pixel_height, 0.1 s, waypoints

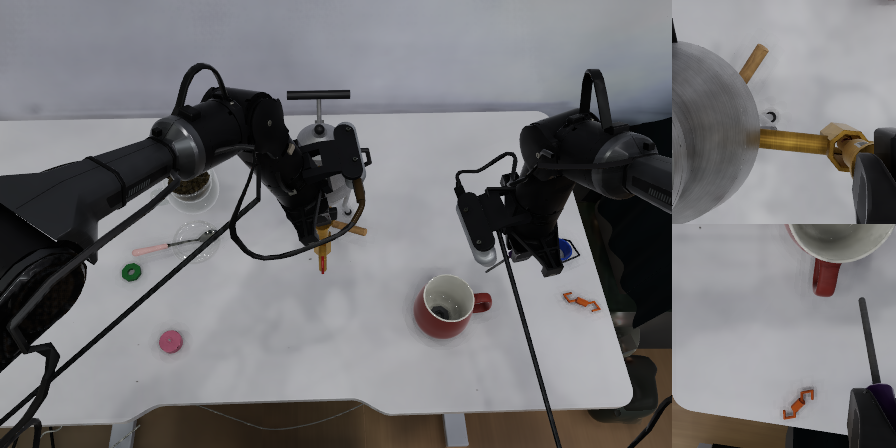R 254 630 316, 12 99 -4, -19 6 98, 12. L -15 607 356, 33 94 5, 18 -1 -98, 10. Camera 850, 1 87 49, 100 -1 0

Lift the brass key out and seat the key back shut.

R517249220500500500488 L320197286501481500490
